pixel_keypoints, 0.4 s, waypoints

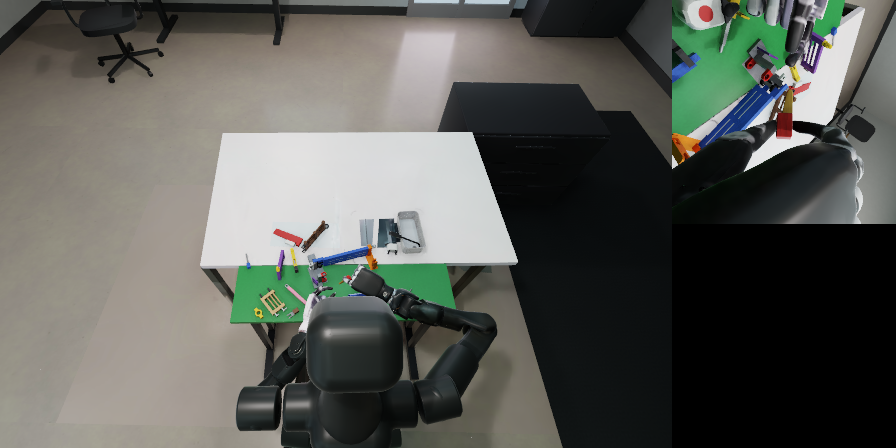R 38 187 1141, -57 -11 81, -70 -44 -56, 13, tips 3 95 165, 2 130 184, -10 96 122, -27 101 119, -48 106 117. L -11 232 1155, 78 -61 -15, -28 -55 79, 22, tips -4 103 163, -3 146 171, 7 110 114, 24 113 115, 42 111 114. Camera 1249, 1 -56 -83

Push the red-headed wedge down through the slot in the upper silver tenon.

R534597500513583496509580503t500500500 L473626498499592493501602500t500501500
